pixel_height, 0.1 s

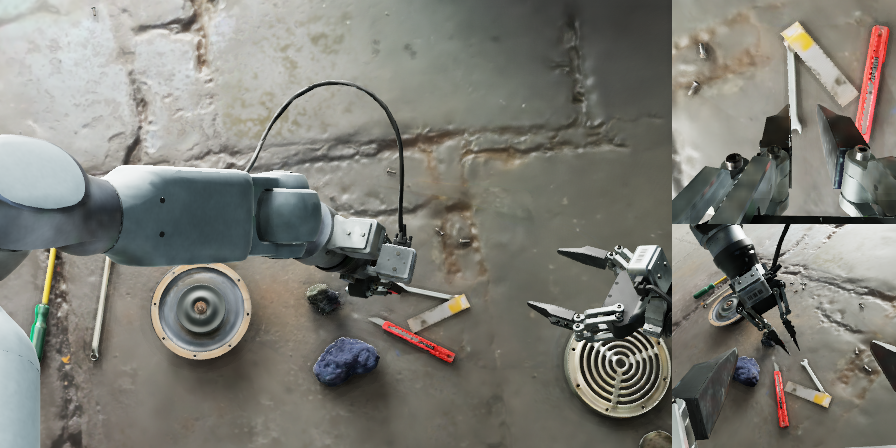R 251 1094 201, -81 46 35, 53 33 78, 86. L 95 1270 224, 54 83 -12, -23 1 -97, 17. Camera 1332, 0 97 24, 100 0 0

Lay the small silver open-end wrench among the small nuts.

R547278237500500500501 L410284060499498498501
